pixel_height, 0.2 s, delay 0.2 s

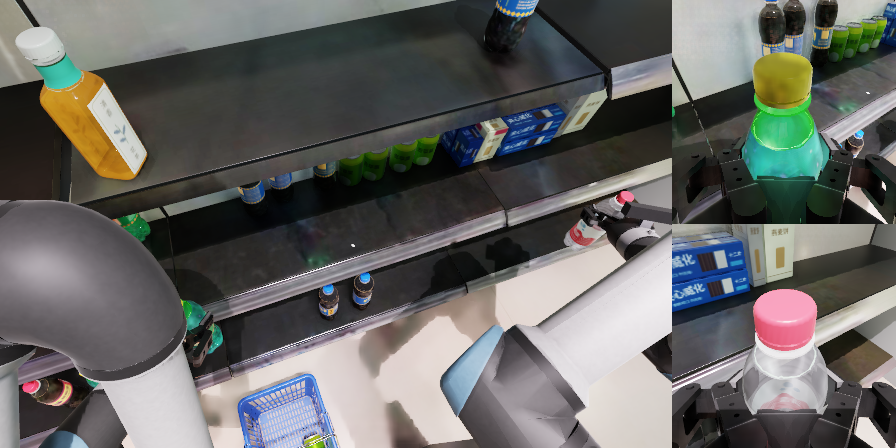R 674 774 519, 20 50 84, 97 0 -23, 51. L -261 676 221, 22 49 84, 97 0 -26, 58. Camera 1279, 1 85 53, 100 -1 0

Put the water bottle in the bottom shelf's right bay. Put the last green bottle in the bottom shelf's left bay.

R580232398499497501460 L148353546499497500461
